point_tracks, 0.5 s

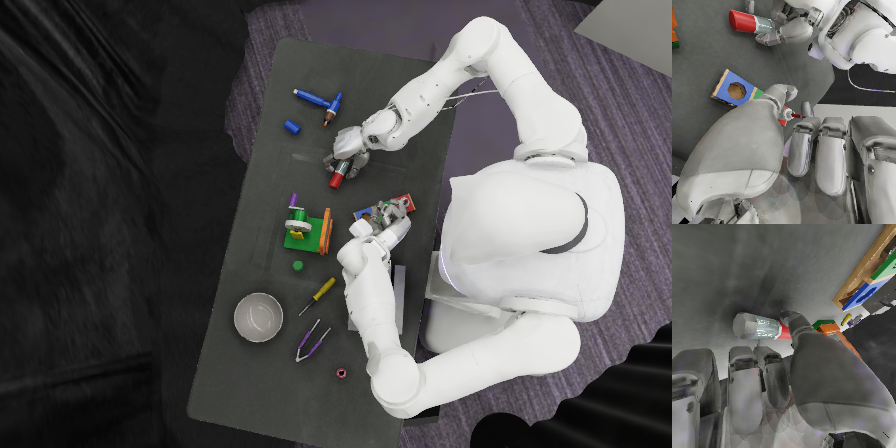R 15 -158 1448, -15 51 85, 91 40 -8, 41, tips -53 -64 200, -52 -115 198, -28 -72 101, -7 -73 95, 13 -82 86. L 138 -57 1305, -11 -85 51, 98 -17 -8, 18, tips -45 76 193, -44 102 192, -26 75 101, -7 77 96, 12 80 85. Camera 1402, 0 -21 -98
0: (347.8, 145.8, 1.347)
1: (331.8, 167.5, 1.451)
2: (350.2, 175.5, 1.446)
3: (-0.053, -0.064, 0.200)
4: (-0.052, -0.115, 0.198)
5: (-0.028, -0.072, 0.101)
6: (-0.007, -0.073, 0.095)
7: (0.013, -0.082, 0.086)
10: (394.3, 241.3, 1.243)
11: (393.6, 201.6, 1.304)
12: (379.8, 204.1, 1.307)
13: (-0.045, 0.076, 0.193)
14: (-0.044, 0.102, 0.192)
15: (-0.026, 0.075, 0.101)
16: (-0.007, 0.077, 0.096)
17: (0.012, 0.080, 0.085)

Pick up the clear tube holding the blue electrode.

0: (348.2, 140.5, 1.308)
1: (331.1, 162.9, 1.413)
2: (351.1, 171.6, 1.408)
3: (-0.053, -0.065, 0.200)
4: (-0.051, -0.114, 0.198)
10: (394.3, 241.3, 1.244)
11: (394.1, 201.6, 1.304)
12: (379.5, 204.1, 1.307)
13: (-0.045, 0.077, 0.193)
